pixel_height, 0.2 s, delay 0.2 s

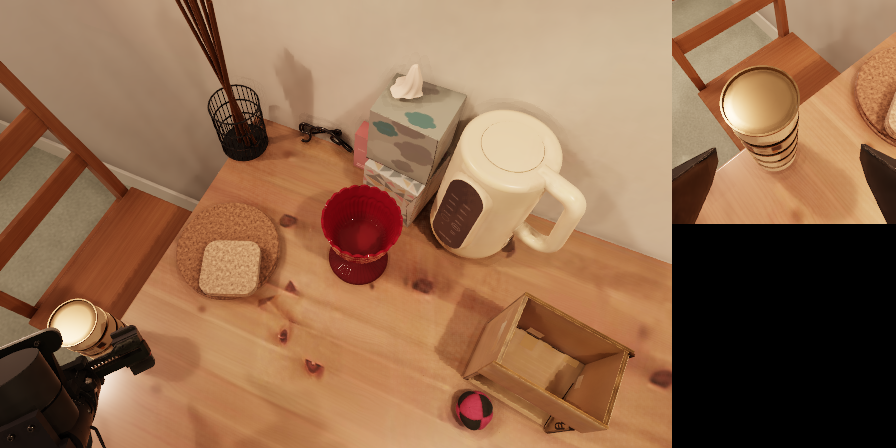R -322 586 116, -32 70 64, 89 0 45, 87. Camera 784, -1 89 45, 100 1 0

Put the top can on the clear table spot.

R076345199498498500500
